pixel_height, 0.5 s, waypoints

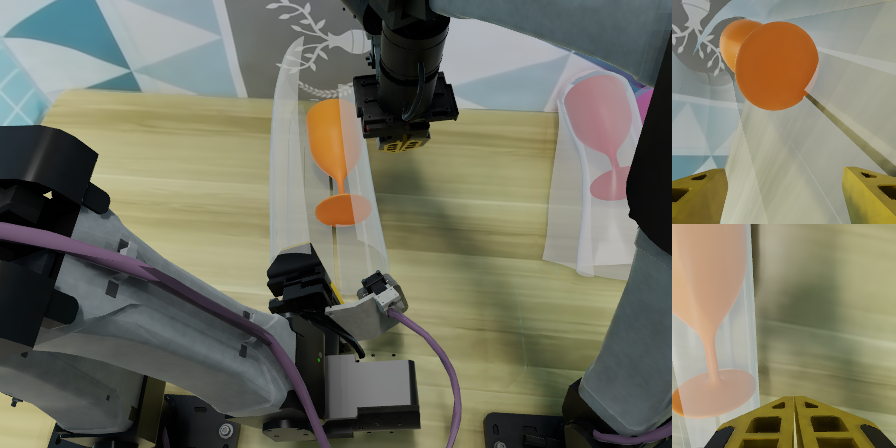R 60 426 396, 0 99 15, 100 -1 10, 0. L -39 493 258, 2 32 95, 34 89 -31, 59. Camera 551, -3 83 55, 100 3 0

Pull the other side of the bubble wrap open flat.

L320269061500500491501
